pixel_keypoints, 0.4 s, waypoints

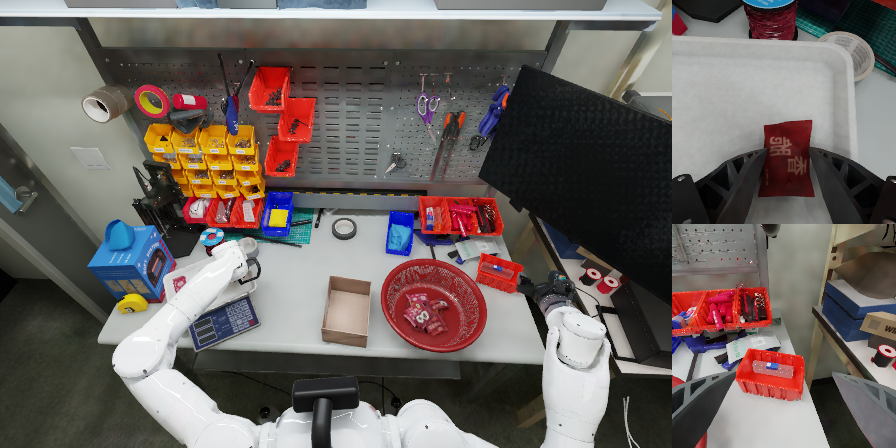R 603 159 1004, 24 -31 92, 97 18 -19, 77. L -367 180 1232, -24 26 93, 86 -39 33, 34. Camera 1120, -2 -67 -74

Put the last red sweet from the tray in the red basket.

R713609500682574500717584500 L400565494404570490399573499
